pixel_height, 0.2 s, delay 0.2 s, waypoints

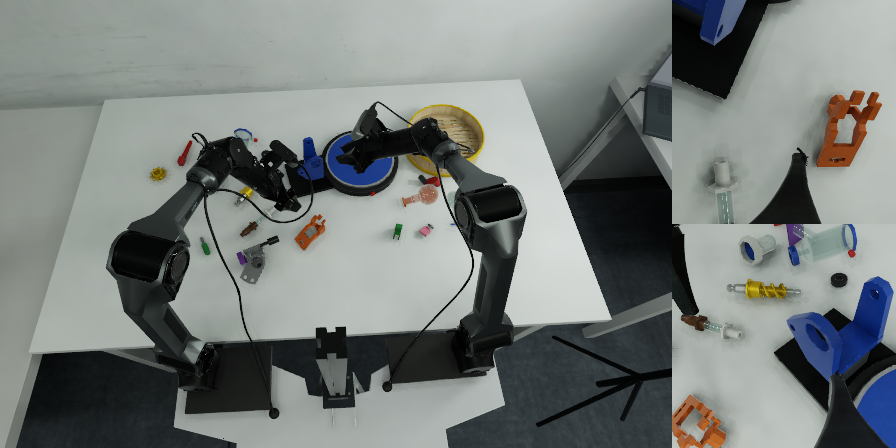R 9 773 598, -80 56 22, 35 13 93, 31. L -123 786 476, 43 90 7, 61 -23 -76, 56. Camera 924, -1 89 46, 100 1 0

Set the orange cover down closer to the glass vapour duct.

R356143157497511511501 L299214102497503522501
